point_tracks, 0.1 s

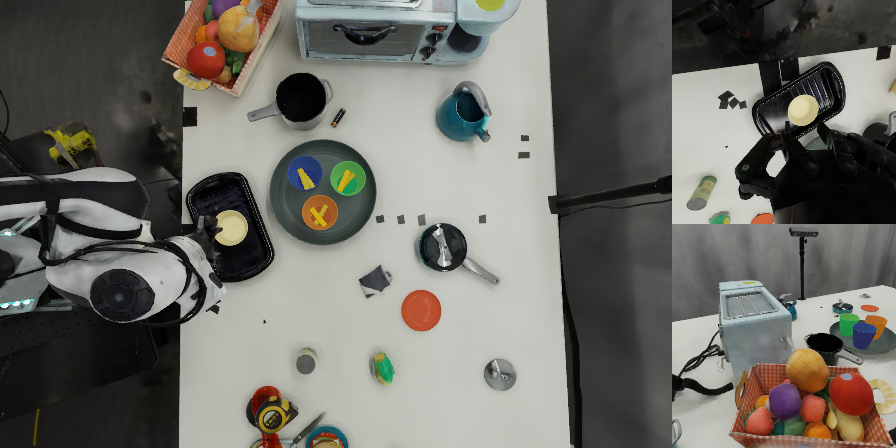R -250 38 807, 3 -14 99, 12 -98 -15, 50. Camera 938, 0 -7 -100
0: (193.1, 255.2, 0.689)
1: (214.3, 258.7, 0.813)
2: (216.9, 225.7, 0.802)

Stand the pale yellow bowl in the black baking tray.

0: (161.2, 250.6, 0.639)
1: (186.2, 265.4, 0.758)
2: (191.8, 230.0, 0.760)
